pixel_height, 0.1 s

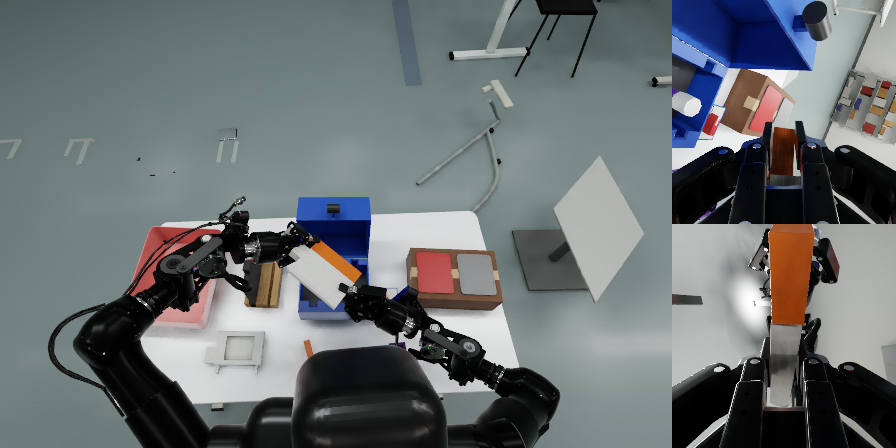R 4 845 296, -86 -39 34, -47 86 -21, 21. L -66 853 425, 80 50 33, 36 -84 39, 21. Camera 1157, -1 87 49, 100 1 0

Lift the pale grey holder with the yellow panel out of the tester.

R344286327484497514479 L313257255473483492479
